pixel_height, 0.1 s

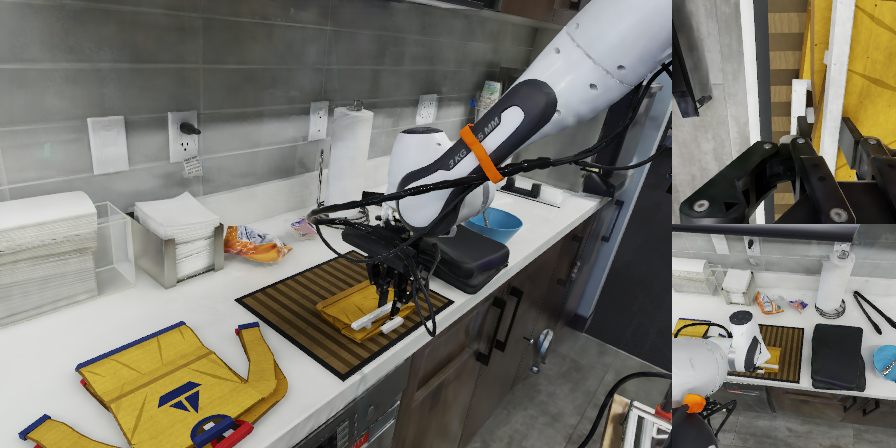R 156 492 743, 0 100 0, -71 0 70, 27. Camera 538, 4 41 91, 99 -11 0

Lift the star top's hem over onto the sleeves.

R389296067500500500499
